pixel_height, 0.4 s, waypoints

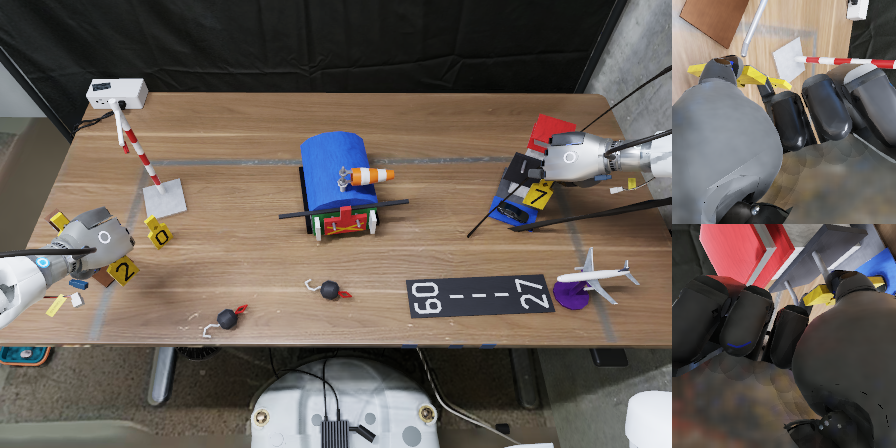R 444 719 570, 27 72 64, 90 4 -43, 18, tips -77 -149 222, -76 -176 223, -38 -138 130, -17 -140 127, 0 -150 119. L -427 721 389, -56 74 38, 53 -3 84, 19, tips -53 156 217, -55 186 219, -22 148 125, -2 150 121, 15 159 110. Camera 869, 0 85 53, 100 0 0

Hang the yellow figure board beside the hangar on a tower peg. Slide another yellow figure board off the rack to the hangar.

R551173149500500500482l500500500 L106254148500500500481m500500500
